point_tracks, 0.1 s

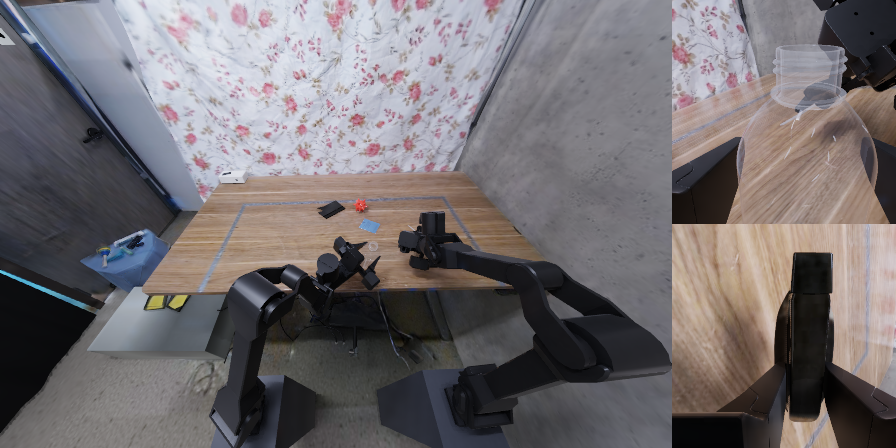R 308 49 685, 22 -11 97, 17 -97 -15, 15. L 115 89 627, 78 -46 43, 62 68 -40, 55. Camera 621, -2 -70 -72
0: (428.9, 244.7, 0.569)
1: (419.3, 242.1, 0.688)
2: (421.5, 232.9, 0.683)
10: (343.2, 271.2, 0.575)
11: (378.6, 259.3, 0.612)
12: (363.0, 242.8, 0.641)

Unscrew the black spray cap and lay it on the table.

0: (428.8, 244.8, 0.570)
1: (419.9, 240.3, 0.688)
2: (421.1, 235.0, 0.685)
10: (343.2, 271.2, 0.575)
11: (374.3, 254.8, 0.620)
12: (367.1, 247.0, 0.634)
